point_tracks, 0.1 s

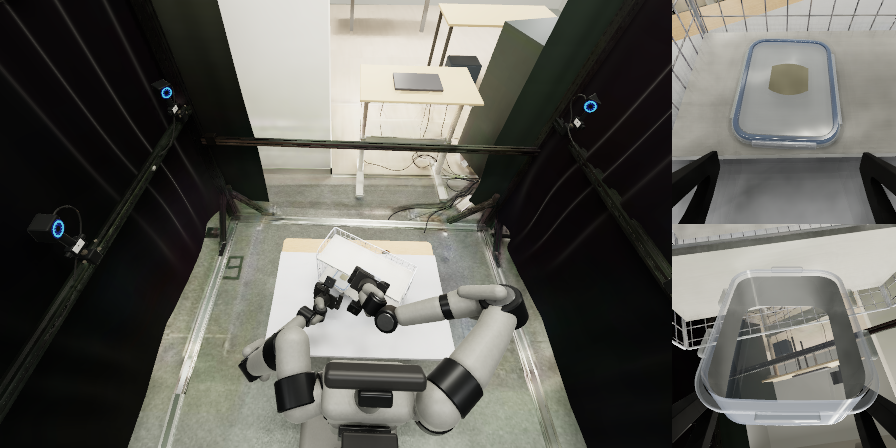R 118 187 1035, 17 -16 97, -87 -49 7, 81. L -9 300 1344, 44 -23 87, 85 41 -33, 89. Camera 1291, 0 -62 -79
0: (367.2, 290.3, 0.918)
1: (382.2, 284.6, 1.031)
2: (356.9, 270.0, 1.038)
10: (321.2, 301.8, 1.241)
11: (344.3, 295.4, 1.327)
12: (323.9, 283.9, 1.362)

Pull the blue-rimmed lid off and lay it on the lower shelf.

0: (369.7, 289.6, 0.933)
1: (382.3, 278.5, 1.044)
2: (363.4, 269.5, 1.050)
10: (314.7, 304.3, 1.215)
11: (338.3, 298.7, 1.303)
12: (317.6, 286.9, 1.339)
